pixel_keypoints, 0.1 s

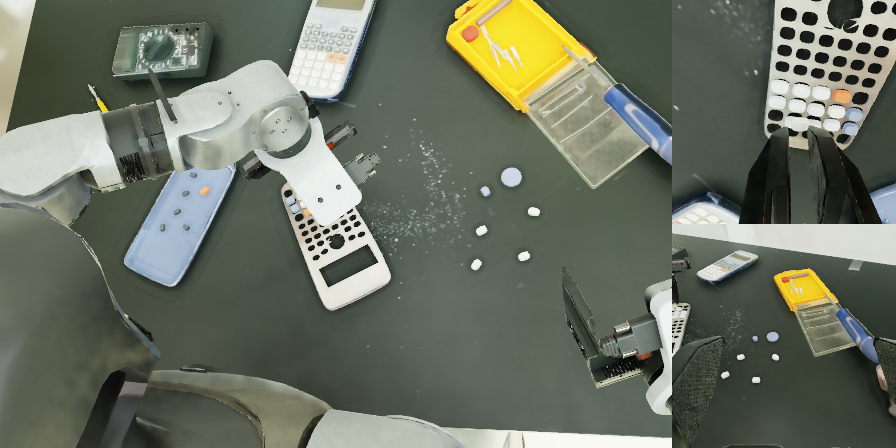R 212 27 525, -20 -75 63, 93 -34 -11, 82. L -20 -45 758, 23 31 92, -81 59 0, 9. Camera 702, -25 -33 -91

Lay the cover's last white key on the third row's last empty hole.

R865778500 L467354509488431509507417507
